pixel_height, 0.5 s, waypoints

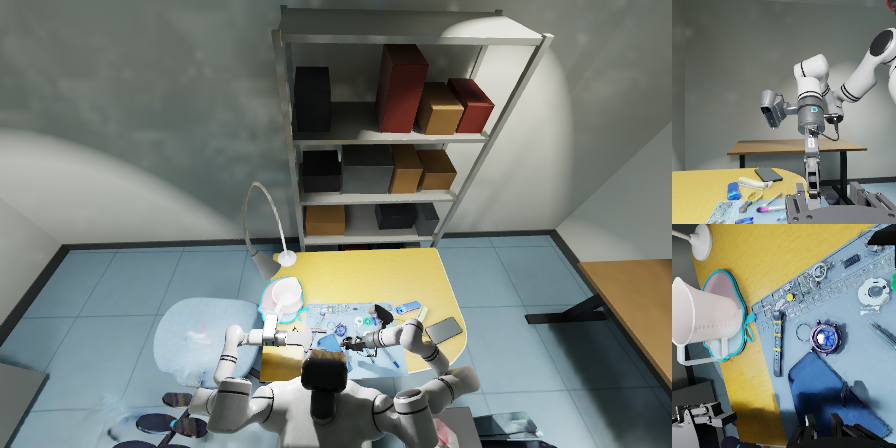R 66 1085 287, -60 80 9, 76 60 -23, 20. L -22 1026 291, 100 0 -3, -3 0 -100, 54. Camera 1199, 2 77 64, 100 -3 0

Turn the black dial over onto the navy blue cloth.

R343348085491498435506 L319340172501503500499
